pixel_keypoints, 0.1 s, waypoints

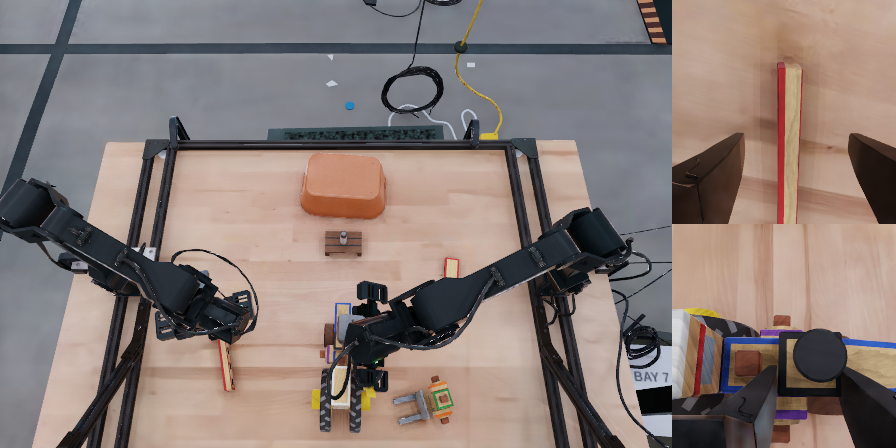R 24 213 853, -52 33 79, 4 -91 40, 31. L -245 203 948, 2 40 91, 97 -22 7, 53. Camera 1021, -1 -41 -91

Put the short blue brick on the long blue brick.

R553661507515682514514666500 L366632524396646521369656522
